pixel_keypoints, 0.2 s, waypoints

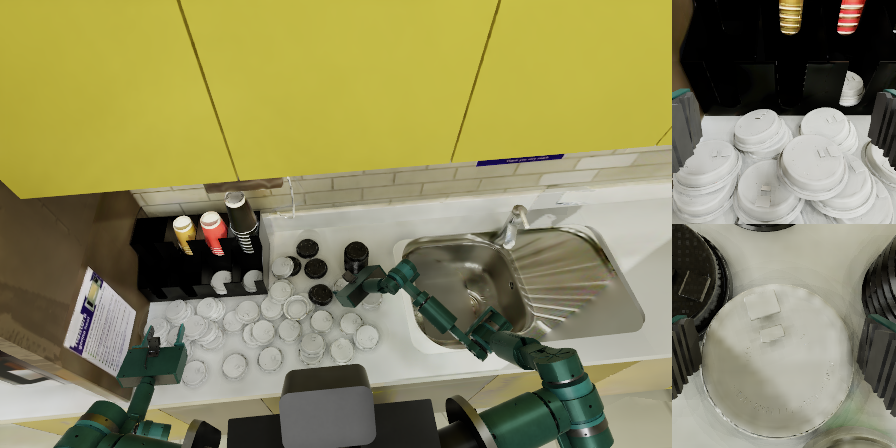R 31 210 1384, -40 14 91, 70 -59 40, 75. L -488 307 1176, -5 -57 82, 100 -6 2, 80. Camera 1300, -2 -57 -82

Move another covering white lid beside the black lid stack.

R525594506500607506517583504 L319712500349657500315660500
